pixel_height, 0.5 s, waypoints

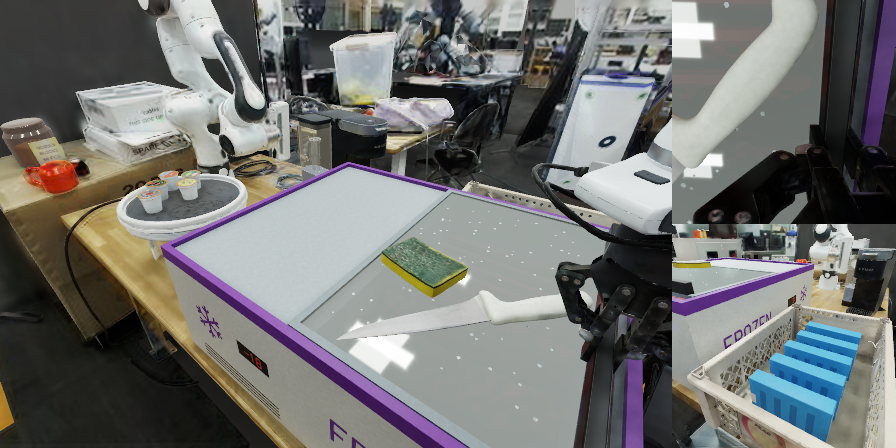R 278 294 229, -3 100 1, 78 3 -62, 18. Camera 553, -1 50 87, 100 1 0

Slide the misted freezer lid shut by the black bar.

R643368260498501496482
